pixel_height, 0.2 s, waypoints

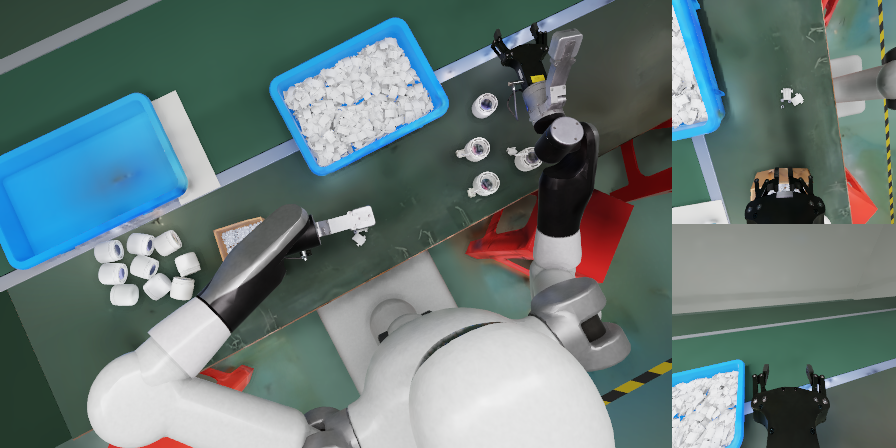R 374 879 437, -17 26 95, 98 0 17, 69. L -78 1012 18, -1 100 1, 30 1 -95, 16. Camera 1132, 0 100 5, 100 0 0

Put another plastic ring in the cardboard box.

L327231091499511500501
